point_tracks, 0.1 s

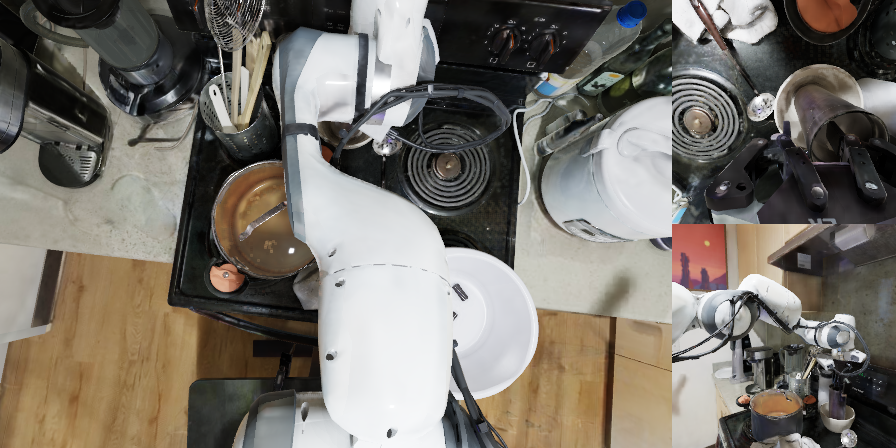R 51 -224 735, -3 11 99, -83 -55 3, 43. Camera 861, 1 -11 -99
0: (370.7, 74.4, 0.616)
1: (377.0, 114.7, 0.734)
2: (349.2, 96.7, 0.736)

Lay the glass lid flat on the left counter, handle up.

0: (372.2, 70.7, 0.611)
1: (379.2, 111.5, 0.729)
2: (350.3, 92.9, 0.732)
